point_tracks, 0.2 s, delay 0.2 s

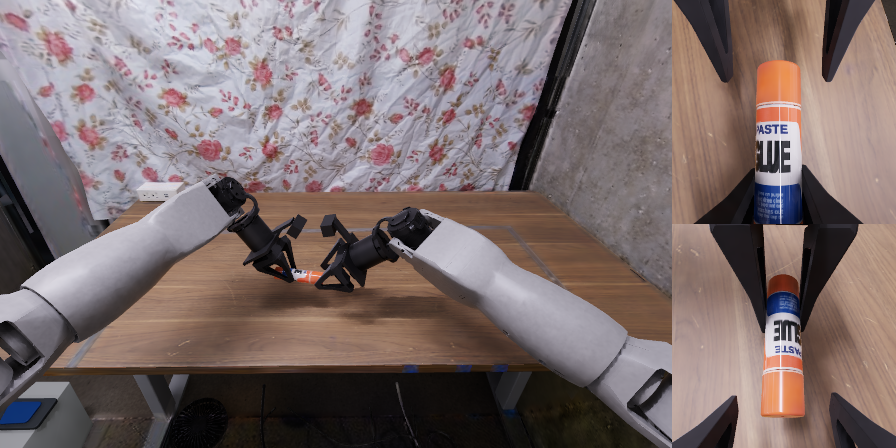R -26 106 695, -78 45 45, 19 -51 84, 57. L -98 107 711, 57 76 33, -19 51 -84, 26. Base. Camera 549, 0 -85 -52
0: (370.8, 251.4, 0.642)
1: (319.5, 287.1, 0.663)
2: (327.5, 263.6, 0.727)
10: (254.2, 232.0, 0.672)
11: (287.0, 280.9, 0.692)
12: (293.6, 267.3, 0.731)
base: (0.000, 0.000, 0.000)

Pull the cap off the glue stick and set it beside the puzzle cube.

0: (367.1, 254.3, 0.647)
1: (316.6, 290.2, 0.668)
2: (324.9, 266.3, 0.734)
10: (254.3, 232.0, 0.672)
11: (289.0, 276.9, 0.703)
12: (291.9, 271.0, 0.720)
